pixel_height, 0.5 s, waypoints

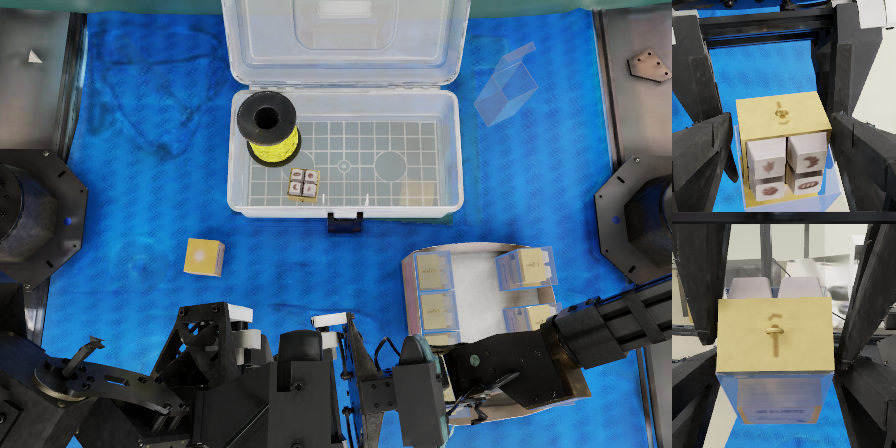R -71 454 -80, -99 -11 -13, -13 0 99, 51. L -58 420 -75, 40 91 -13, 3 -16 -99, 45. Camera 678, 0 98 20, 100 0 0

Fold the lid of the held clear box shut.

R256407225500501501489 L267408259501499498511
